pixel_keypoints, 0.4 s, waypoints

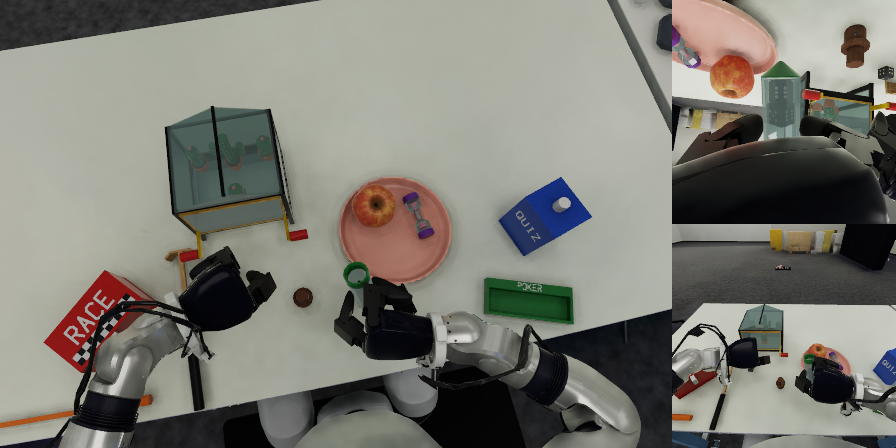R 38 97 622, -34 -58 74, -89 44 -6, 33, tips -20 63 131, -21 101 125, -47 35 52. L -147 79 659, 0 -25 97, 99 -11 -2, 21, tips 20 70 131, 16 93 128, 49 36 55. Camera 755, 0 -30 -95

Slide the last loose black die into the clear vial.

R563701500532596499520604502t500501500i500500500 L385654562416591549386595547t500500500i500500500m500500500
